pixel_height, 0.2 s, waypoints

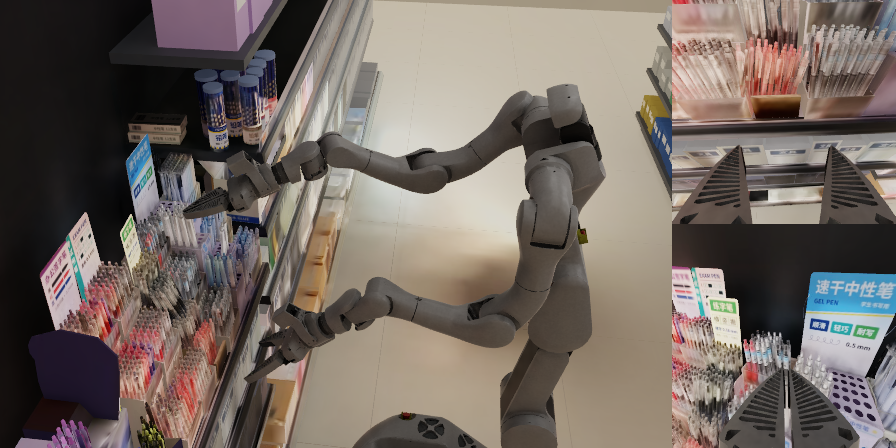R -371 1033 1558, -92 36 -18, -21 -5 98, 5. L -204 1361 1367, -75 65 14, 19 1 98, 119. Base. Camera 1385, 0 56 83, 100 0 0

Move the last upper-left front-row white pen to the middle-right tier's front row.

R188206374499500502495 L256361024 B500500500
